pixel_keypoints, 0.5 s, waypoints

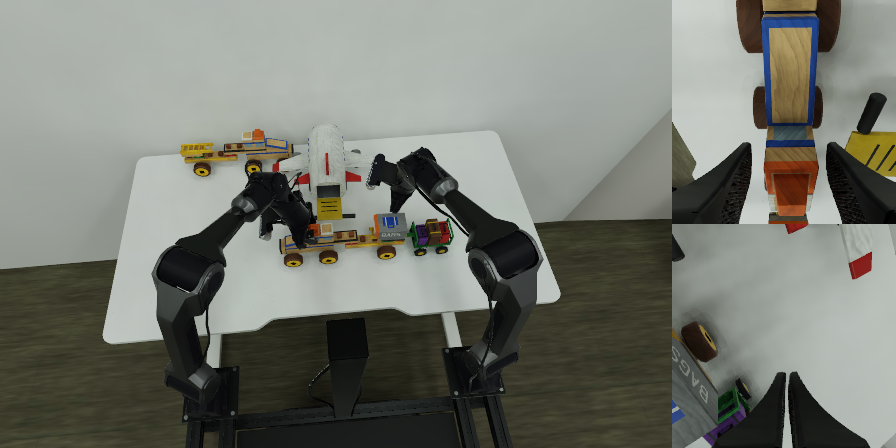R 161 -88 1011, 0 13 99, 35 -93 12, 2. L -64 19 1002, 35 44 83, -10 -86 50, 50. Camera 1007, -1 -50 -87

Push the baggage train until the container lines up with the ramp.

R570432500562453500564445499 L459486525478498524480537522
